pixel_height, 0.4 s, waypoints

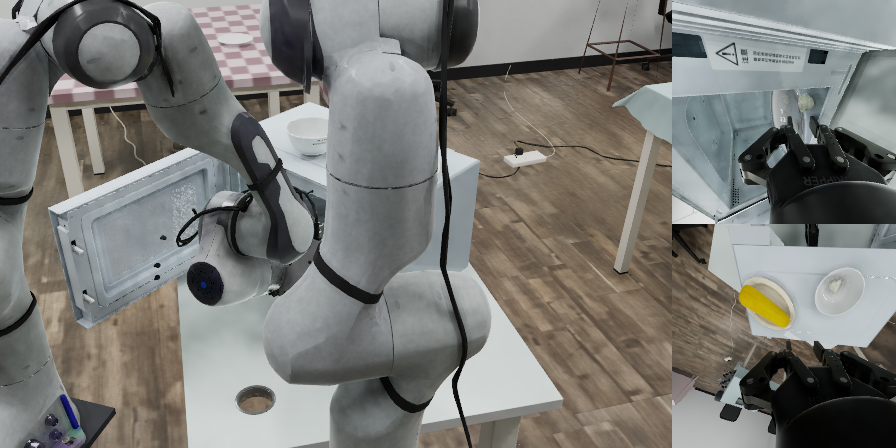R 50 423 1244, 31 94 16, -76 14 64, 44. L -51 774 1161, 43 39 81, -19 92 -34, 35. Camera 852, 0 52 86, 100 0 0

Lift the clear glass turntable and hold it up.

R364067429500500500499 L310250079498499501501
